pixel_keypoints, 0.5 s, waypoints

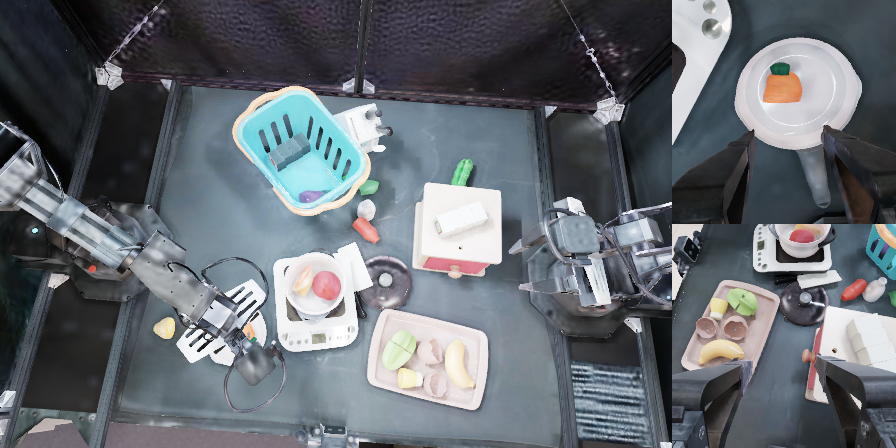R 286 68 704, -66 31 69, -9 -94 34, 48. L -179 181 809, 1 38 92, -73 63 -25, 45. Camera 923, 2 -34 -94

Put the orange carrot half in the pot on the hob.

R766533500689600499679532501 L397648590395683579423642581
